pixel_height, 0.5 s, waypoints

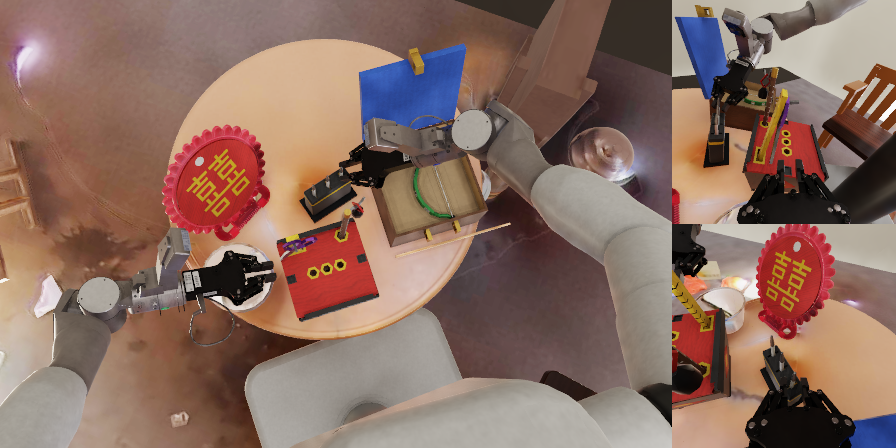R 20 1055 356, -82 57 -6, -7 0 100, 18. L -110 993 159, 95 24 21, 27 -30 -91, 14. Camera 1176, 0 97 24, 100 0 0

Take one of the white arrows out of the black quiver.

R341172115500500500498 L269272184500500500501
